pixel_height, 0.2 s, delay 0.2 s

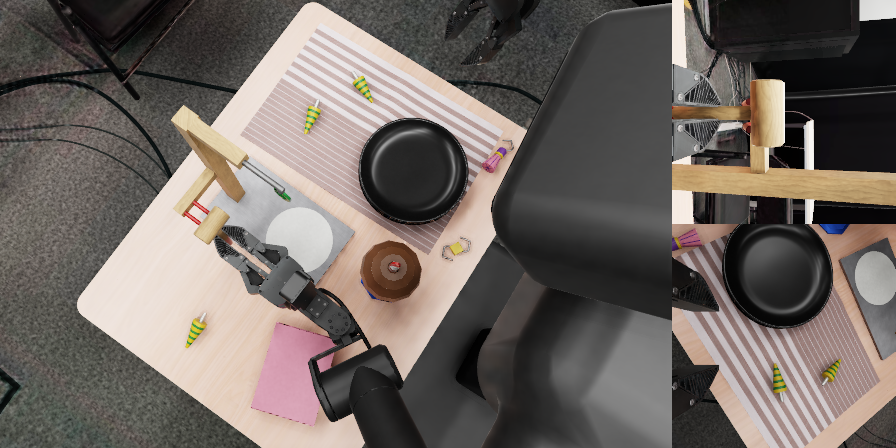R 209 856 492, -38 91 -18, -44 0 90, 50. L -187 895 169, -79 8 61, 61 1 79, 12. Camera 1058, 0 98 21, 100 0 0

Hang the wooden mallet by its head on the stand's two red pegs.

R458046202500500500499 L219230163500500500488
